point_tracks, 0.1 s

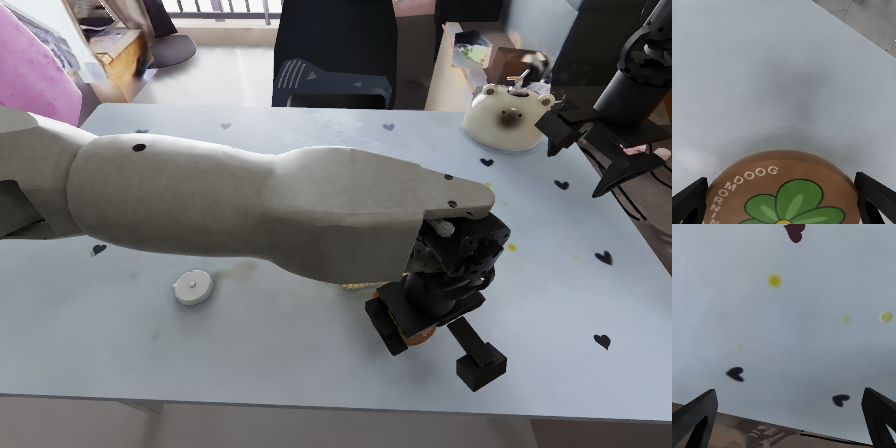R 355 -81 489, 0 63 78, -28 -75 60, 89. L 108 137 454, 0 63 78, -89 35 -28, 87. Base. Head 0 51. Camera 492, 0 -63 -78
0: (634.5, 93.1, 0.395)
1: (605.5, 195.0, 0.456)
2: (552.0, 146.6, 0.521)
10: (435.0, 280.3, 0.361)
11: (381.3, 341.6, 0.439)
12: (446.4, 307.6, 0.469)
base: (0.000, 0.000, 0.000)
head: (0.000, 0.893)

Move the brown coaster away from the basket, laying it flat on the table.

0: (634.7, 93.1, 0.395)
1: (605.4, 195.0, 0.456)
2: (552.1, 146.5, 0.521)
10: (441.3, 268.1, 0.339)
11: (385.5, 334.9, 0.417)
12: (450.4, 301.2, 0.446)
